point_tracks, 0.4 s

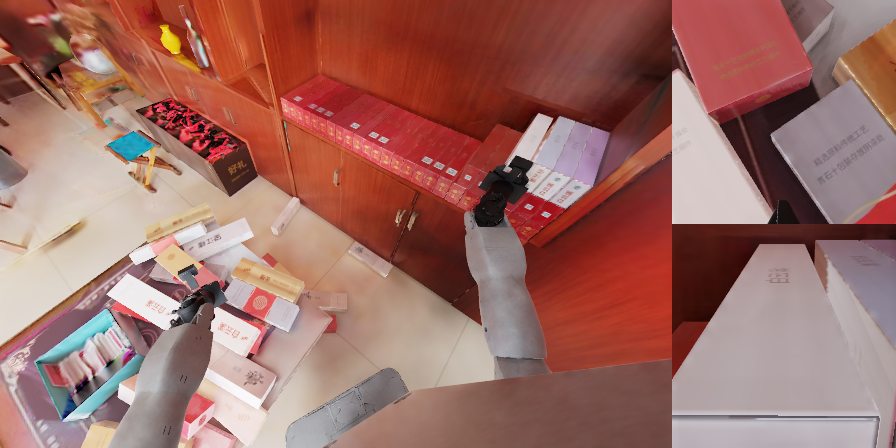R 510 -157 736, 62 -68 40, 78 52 -35, 40. L -393 215 787, -33 3 94, 84 -45 31, 0. Base. Head -26 55. Camera 998, 0 -57 -82
0: (497.5, 195.7, 0.688)
1: (502.3, 164.9, 0.746)
2: (523.7, 174.1, 0.725)
10: (202.2, 303.9, 0.674)
11: (211.9, 291.9, 0.790)
12: (205.5, 295.4, 0.784)
base: (0.000, 0.000, 0.000)
head: (-0.455, 0.964)

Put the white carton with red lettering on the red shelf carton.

0: (496.2, 197.2, 0.693)
1: (508.4, 169.1, 0.743)
2: (515.5, 172.2, 0.736)
10: (202.2, 304.0, 0.674)
11: (212.0, 292.0, 0.790)
12: (205.6, 295.5, 0.784)
head: (-0.455, 0.965)
